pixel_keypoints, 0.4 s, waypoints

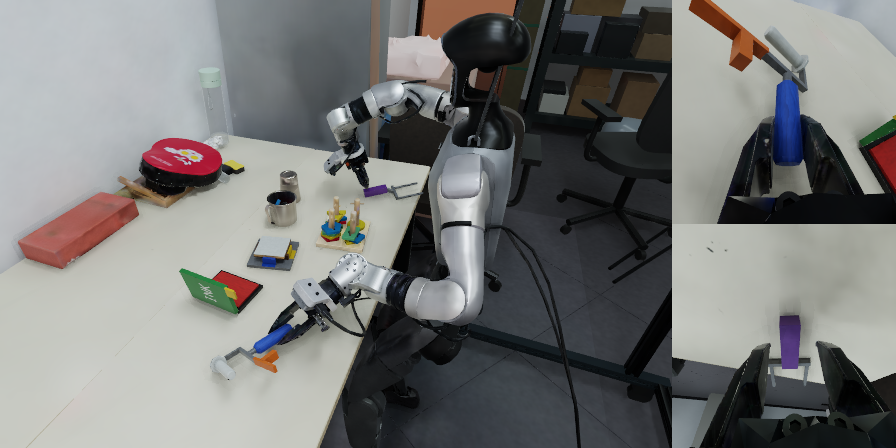R 81 -119 1194, 35 75 56, -10 -56 82, 39. L -101 194 740, -78 61 -15, -61 -69 38, 20. Camera 627, 0 -82 -57

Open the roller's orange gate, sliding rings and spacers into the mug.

R515383500530446497527429503 L498613515441666514450687518
